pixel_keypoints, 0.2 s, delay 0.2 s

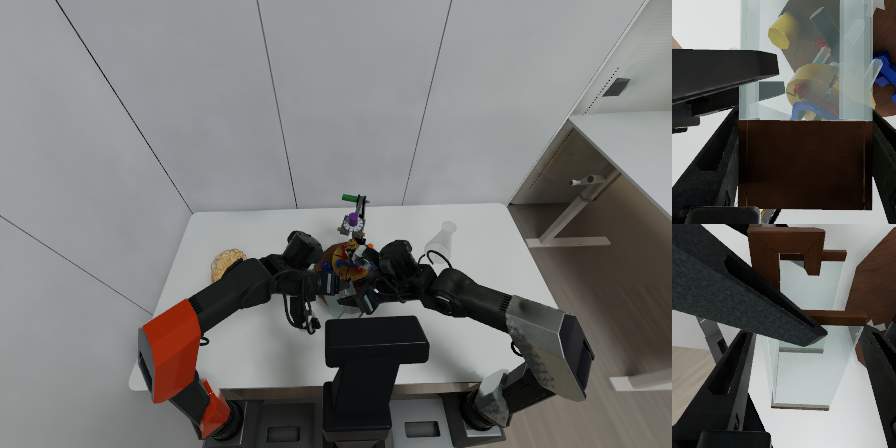R 27 163 685, -76 23 61, 49 -42 76, 60. L -1 148 689, 59 23 77, -80 11 58, 60. Camera 831, -2 -62 -79

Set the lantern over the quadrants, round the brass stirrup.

R554596504507610528515595481 L465587500492592483506593518
